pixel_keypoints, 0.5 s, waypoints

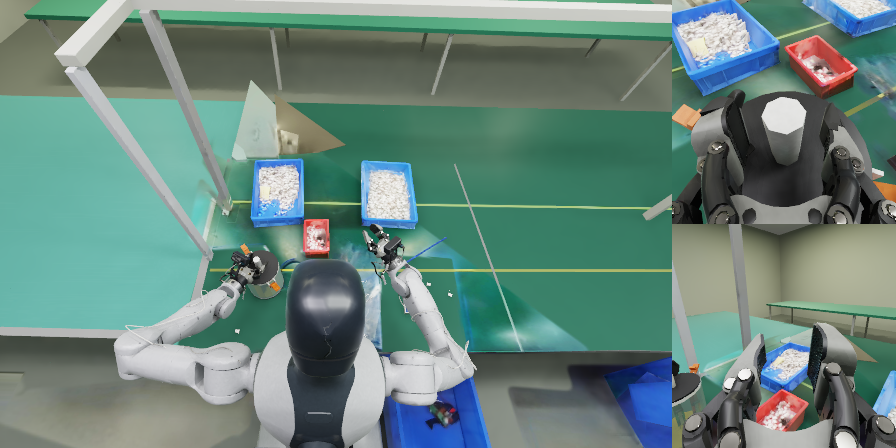R 124 19 1163, -59 -80 3, 75 -54 37, 38. L -327 154 1308, 45 -60 66, 88 40 -23, 61. Camera 1408, 2 -55 -84

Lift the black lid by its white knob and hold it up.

R551545500528513502537502498 L406582501428555504421549497
